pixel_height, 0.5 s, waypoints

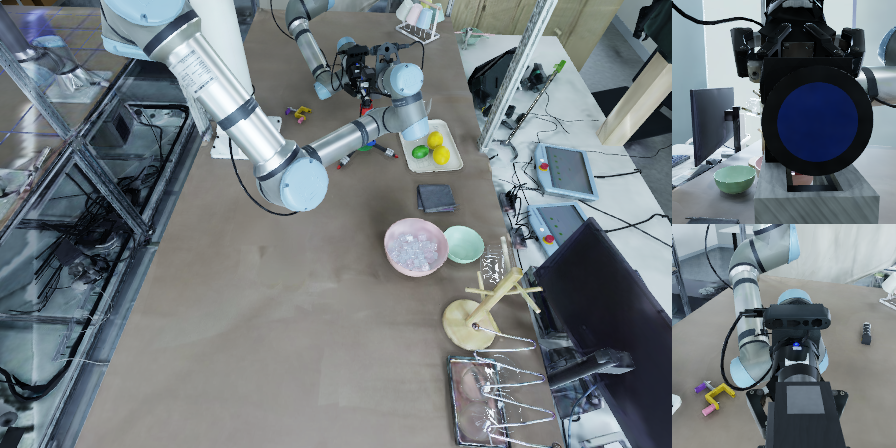R 120 667 1046, -19 55 81, 97 -1 24, 51. L 111 761 1091, 23 11 -97, -97 1 -23, 22. Camera 1009, 0 82 58, 100 0 0

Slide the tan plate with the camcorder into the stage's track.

R371080342501500501460 L367099248500500500478
